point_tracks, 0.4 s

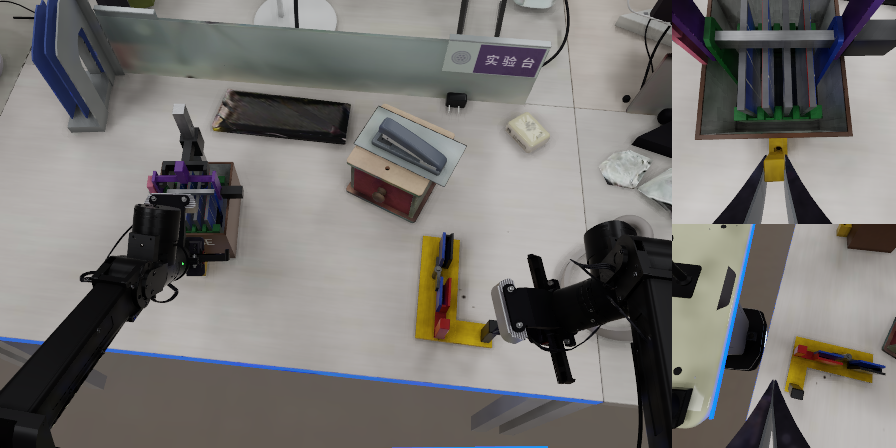R 234 151 794, -62 39 68, -7 -89 45, 0. L -249 45 938, 1 -12 99, 100 -1 -1, 16. Camera 953, -1 -44 -90
0: (579.1, 306.4, 0.712)
1: (502.8, 338.1, 0.789)
2: (499.9, 324.3, 0.798)
10: (164.0, 264.9, 0.819)
11: (197.4, 251.1, 0.938)
12: (176.0, 251.2, 0.939)

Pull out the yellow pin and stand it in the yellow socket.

0: (579.1, 306.5, 0.712)
1: (502.8, 338.1, 0.789)
2: (499.9, 324.3, 0.798)
10: (166.7, 267.9, 0.833)
11: (195.0, 254.1, 0.952)
12: (183.3, 254.2, 0.952)
